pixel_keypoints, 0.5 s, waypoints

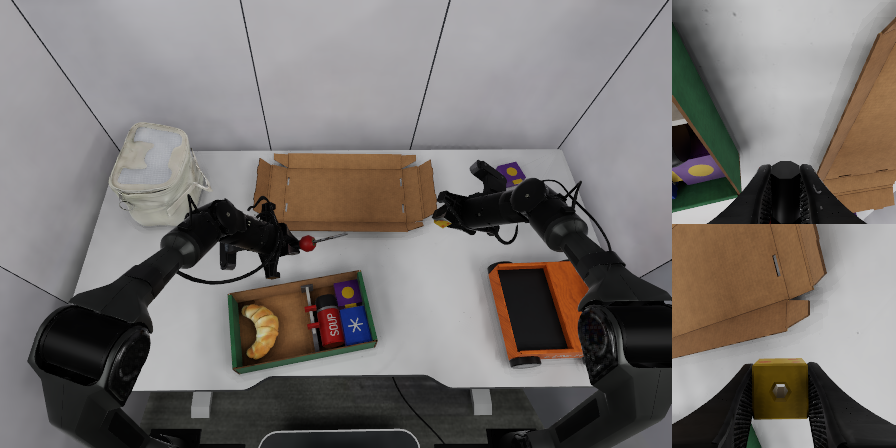R 224 -13 838, -43 10 90, 81 47 34, 27. L -90 46 822, 47 23 85, -11 -94 31, 15. Camera 856, 0 -49 -87

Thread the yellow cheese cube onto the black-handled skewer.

R629491458562485412569512416 L418516505455527502456540507
